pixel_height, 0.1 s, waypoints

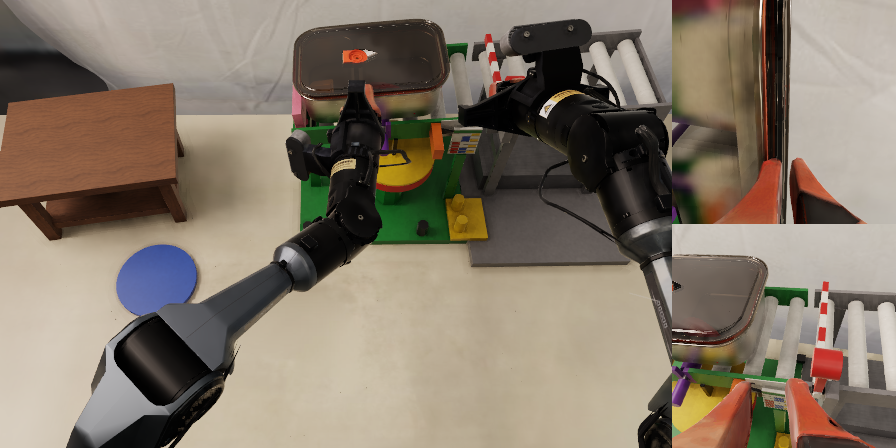R 206 501 483, -15 55 82, 98 0 18, 21. L 37 580 548, 11 6 99, -9 -99 7, 5. Camera 849, 0 86 51, 100 0 0

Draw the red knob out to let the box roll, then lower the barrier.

R508091348500501500499 L363097269499500500495
